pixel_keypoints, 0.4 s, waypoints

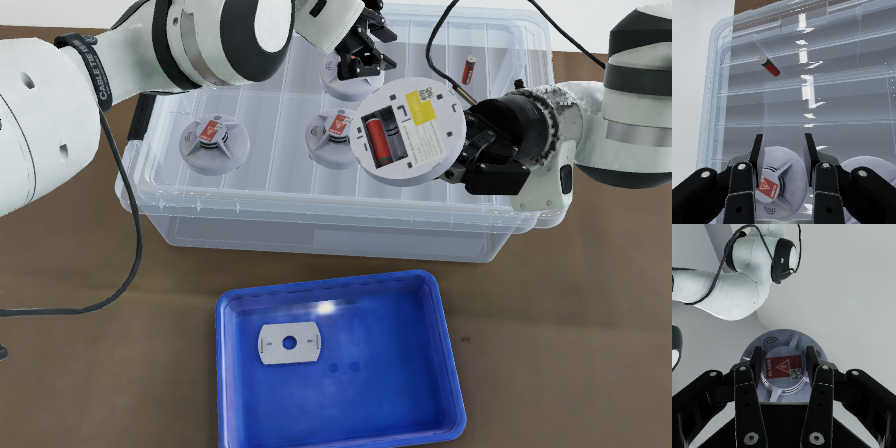R 67 -62 561, -75 21 -63, 60 63 -49, 45. L 66 -227 833, 58 15 80, -6 99 -14, 36. Camera 910, -1 -50 -87

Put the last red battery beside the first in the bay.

R655370500566383483585408518 L546200606611267565604223578
